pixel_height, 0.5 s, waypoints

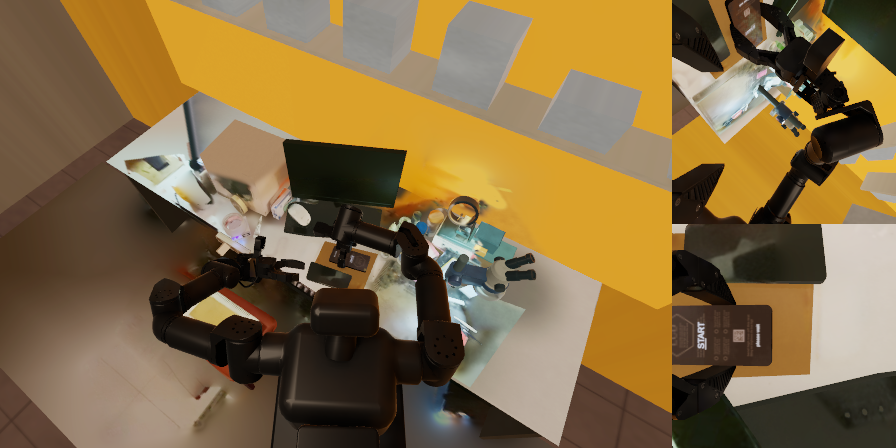R 26 1329 671, -1 100 0, 33 1 94, 76. L -119 1173 534, 99 1 -13, -9 -70 -71, 108. Camera 1334, -1 85 53, 100 1 0

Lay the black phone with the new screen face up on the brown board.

R345258004501500500532 L306272162500500500499
